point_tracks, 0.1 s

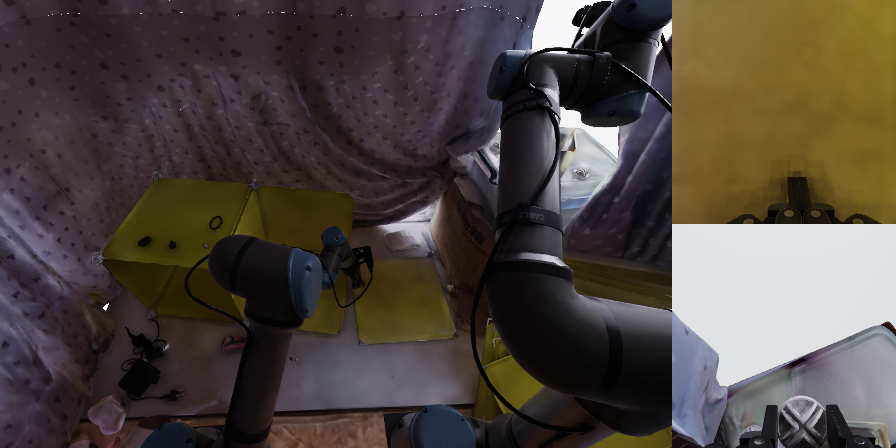R 512 -314 739, 25 -3 97, 93 27 -24, 35. L 98 229 1220, 37 62 69, 7 73 -68, 0. Camera 1094, -1 -65 -76
0: (579.9, 66.6, 0.623)
1: (541.9, 88.0, 0.746)
2: (567.6, 91.9, 0.733)
10: (350.8, 266.9, 1.137)
11: (361.6, 285.4, 1.214)
12: (361.0, 281.0, 1.227)

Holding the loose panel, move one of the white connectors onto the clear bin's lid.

0: (603.9, 48.6, 0.616)
1: (563.7, 72.6, 0.738)
2: (584.8, 75.3, 0.727)
10: (350.6, 267.4, 1.138)
11: (361.4, 285.9, 1.214)
12: (360.7, 281.5, 1.228)
